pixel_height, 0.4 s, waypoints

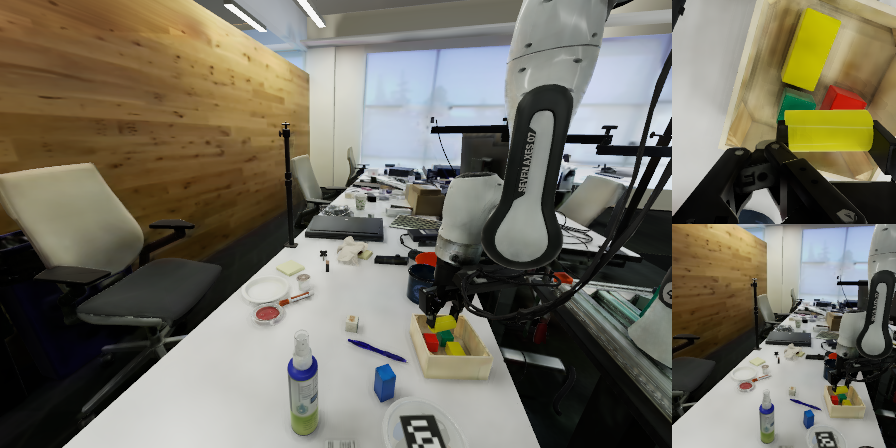R 256 412 492, -2 100 1, -96 -1 -29, 60. Camera 486, 0 33 94, 100 -1 0

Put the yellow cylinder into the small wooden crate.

R441326059500500500460
